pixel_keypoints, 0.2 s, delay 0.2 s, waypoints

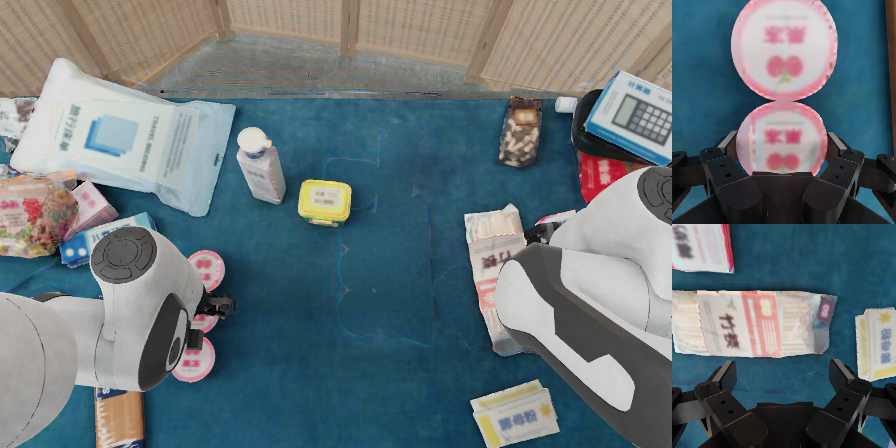R 296 95 749, -2 36 93, 14 92 -36, 85. L -230 147 846, -1 35 94, -100 -2 0, 73. Camera 873, 1 -36 -93

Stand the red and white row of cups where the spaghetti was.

R733561500688543501707650499 L344609501333631501396634501
